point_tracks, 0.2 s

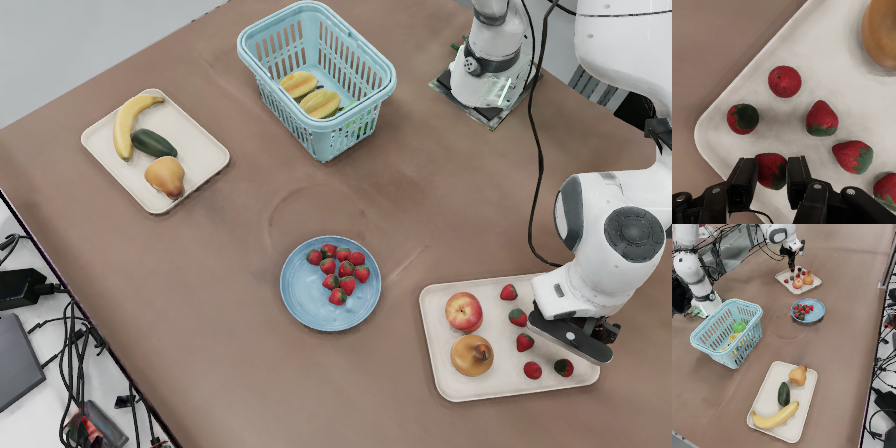R 410 199 925, 12 53 84, -82 -43 39, 24. Camera 966, 0 -45 -89
0: (580.7, 307.6, 0.824)
1: (574.2, 339.7, 0.916)
2: (550.1, 327.2, 0.933)

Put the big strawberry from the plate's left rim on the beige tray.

0: (577.1, 311.2, 0.839)
1: (562.9, 340.0, 0.935)
2: (552.3, 334.2, 0.943)
